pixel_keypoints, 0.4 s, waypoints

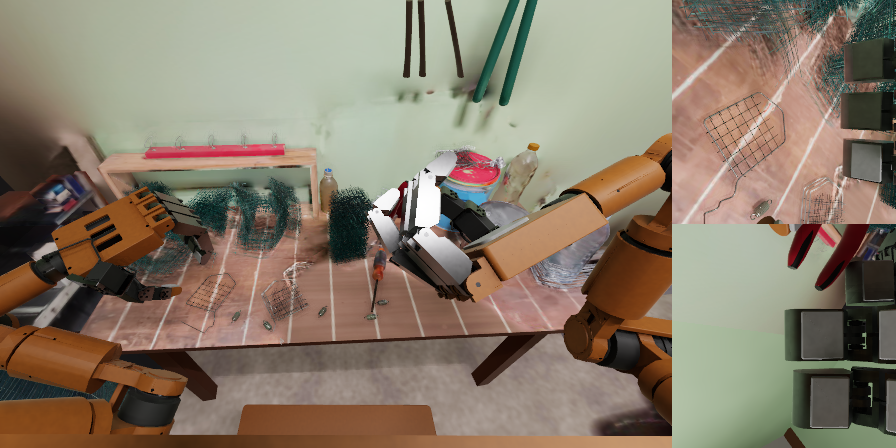R 114 -51 391, -37 -84 40, 68 5 73, 16, tips -135 -53 130, -148 -103 118, -85 -98 113, -65 -123 101. L -326 104 559, 0 72 69, -1 -69 72, 61, tips -133 55 133, -154 125 130, -130 153 129, -103 176 117. Base. Head 0 43. Camera 627, 0 -73 -68

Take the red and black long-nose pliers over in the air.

R625558492573443478584446472t499500500i500500500m500500500r500500500 L318514500351553496337597504t500500500i501500500m499501500r501499500 B500500500
